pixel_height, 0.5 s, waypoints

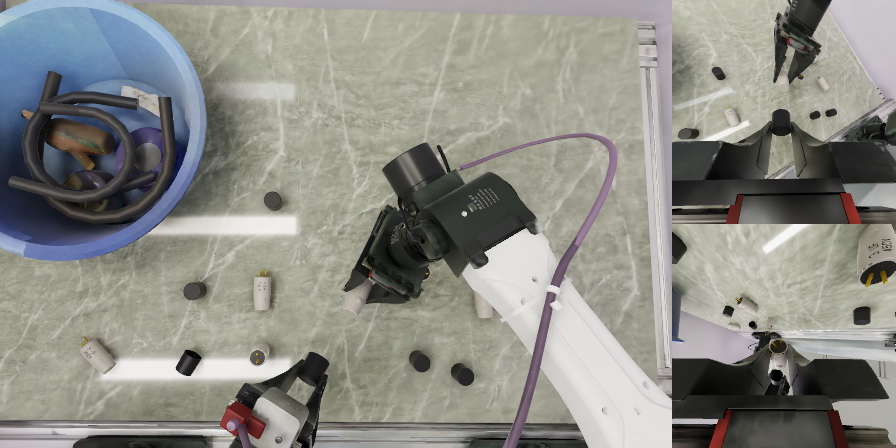R 51 576 -30, -37 90 -24, 82 20 -53, 26. L -17 516 -132, 49 44 75, 87 -23 -44, 30. Camera 701, 3 99 10, 100 -3 0

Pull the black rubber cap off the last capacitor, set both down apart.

R462296106513478478474 L219376161455534561470
